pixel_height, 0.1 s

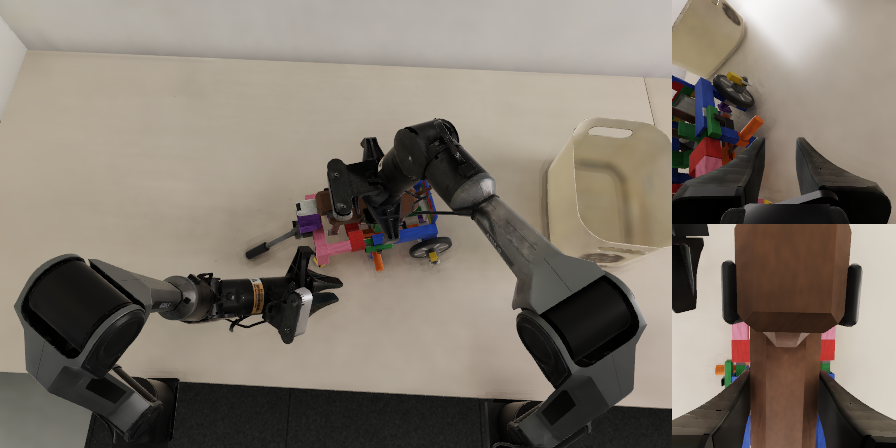R 47 713 317, -28 96 7, -19 -12 97, 44. L -4 799 198, 85 49 20, -22 67 -70, 22. Camera 878, 0 93 37, 100 0 0

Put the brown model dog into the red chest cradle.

R362207156498499499456 L332290079500500500501
